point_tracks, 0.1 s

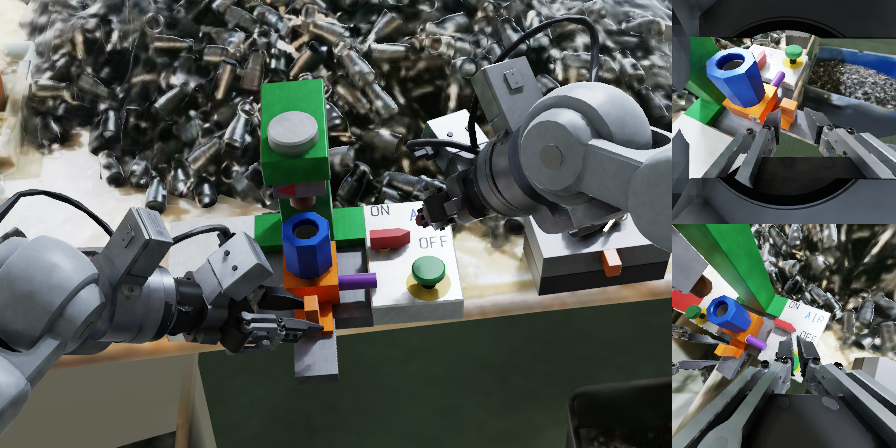R 92 -5 1014, -33 19 93, 88 -29 37, 9. L -30 95 1000, 75 13 64, 43 65 -63, 35. Camera 850, -7 -68 -73
0: (477.7, 193.4, 0.903)
1: (412.7, 223.1, 1.009)
2: (436.2, 215.1, 1.020)
10: (208.8, 308.0, 0.923)
11: (318.2, 335.7, 0.983)
12: (296.3, 297.8, 1.017)

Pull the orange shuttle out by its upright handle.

0: (513.1, 172.3, 0.895)
1: (439.3, 216.4, 0.996)
2: (470.6, 196.2, 1.014)
10: (211.9, 343.8, 0.895)
11: (324.4, 371.0, 0.954)
12: (302.7, 331.5, 0.989)
